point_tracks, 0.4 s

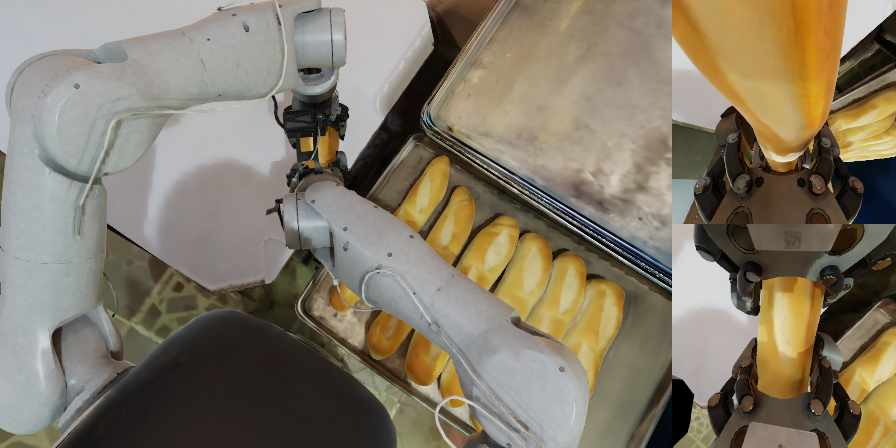R -32 -107 824, -6 -42 91, 100 -9 2, 73. L -31 -167 844, 2 36 93, 100 -6 1, 77. Camera 890, 0 -24 -97
0: (320.5, 188.5, 0.715)
1: (293.4, 168.3, 0.823)
2: (343.8, 163.6, 0.825)
10: (315.8, 96.4, 0.732)
11: (345.0, 134.3, 0.845)
12: (294.0, 137.5, 0.844)

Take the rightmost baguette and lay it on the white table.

0: (320.3, 188.4, 0.715)
1: (288.0, 168.7, 0.822)
2: (348.9, 163.0, 0.825)
10: (315.7, 96.6, 0.732)
11: (343.6, 134.5, 0.845)
12: (295.3, 137.5, 0.844)
